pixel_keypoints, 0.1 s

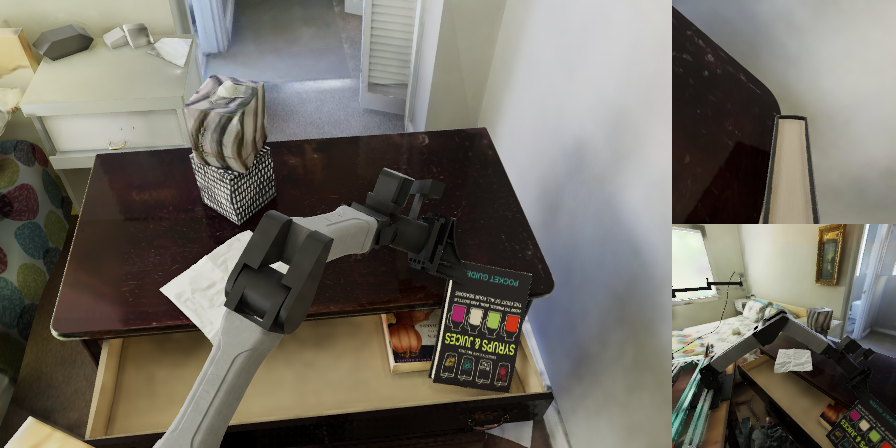R 216 96 1010, 92 31 22, 22 4 -97, 24. Camera 860, 0 -67 -74

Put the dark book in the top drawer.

R561535478621563468626565491
